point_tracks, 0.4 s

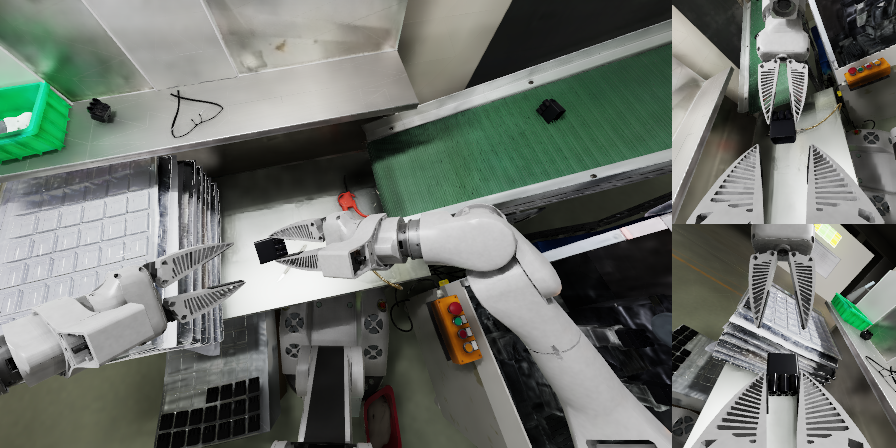R -107 44 478, -87 9 49, -20 -96 -19, 40. L -187 74 433, 57 -25 78, 22 96 15, 63. Camera 890, -2 -37 -93
0: (334.1, 244.0, 0.419)
1: (284.5, 261.3, 0.483)
2: (276.9, 231.9, 0.472)
10: (150.8, 299.4, 0.339)
11: (236.3, 287.5, 0.440)
12: (223.0, 243.4, 0.427)

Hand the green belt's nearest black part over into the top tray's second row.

0: (333.9, 244.4, 0.419)
1: (283.9, 259.5, 0.483)
2: (277.5, 234.9, 0.474)
10: (178.2, 288.2, 0.359)
11: (253.6, 279.7, 0.460)
12: (241.2, 236.9, 0.448)
